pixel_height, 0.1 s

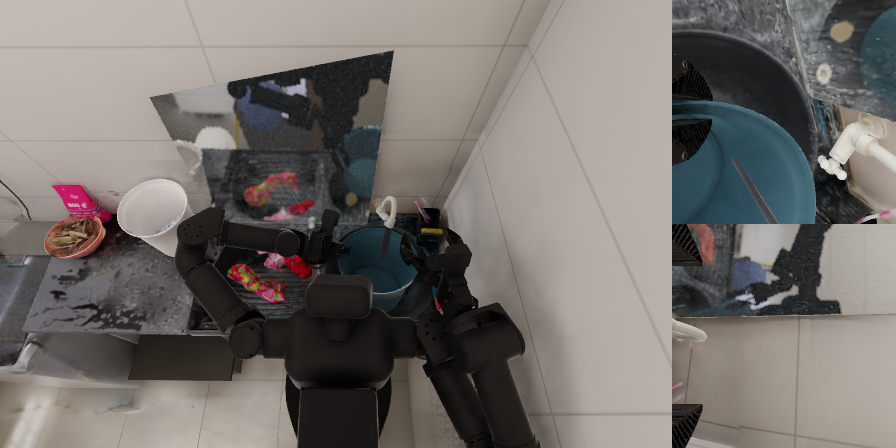R 234 805 439, -13 27 95, 99 0 14, 105. L 27 1140 546, 42 82 39, 88 -25 -42, 14. Camera 1275, 0 87 50, 100 0 0

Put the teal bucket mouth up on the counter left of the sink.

L338246167496502500486
